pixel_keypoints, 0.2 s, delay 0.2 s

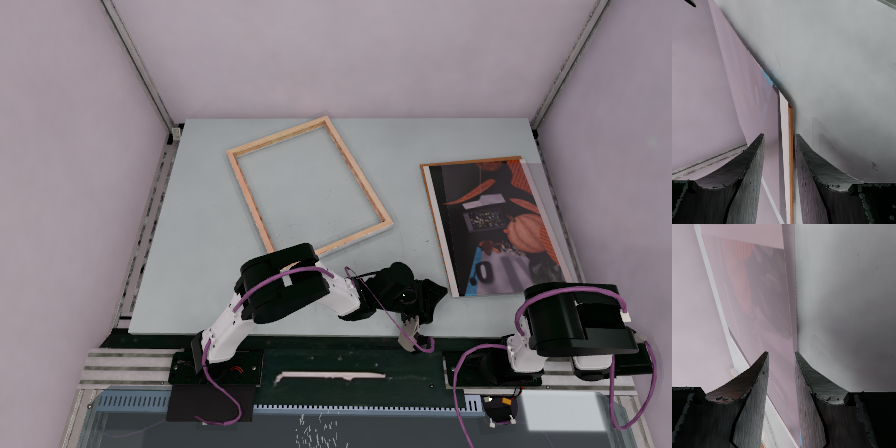R 515 182 943, 29 -50 82, -5 84 53, 18. L 251 170 964, 91 25 34, -42 45 79, 22. Camera 959, -2 -50 -87

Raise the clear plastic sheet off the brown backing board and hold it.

R726671499719606498714619495 L565590492605608485614601489
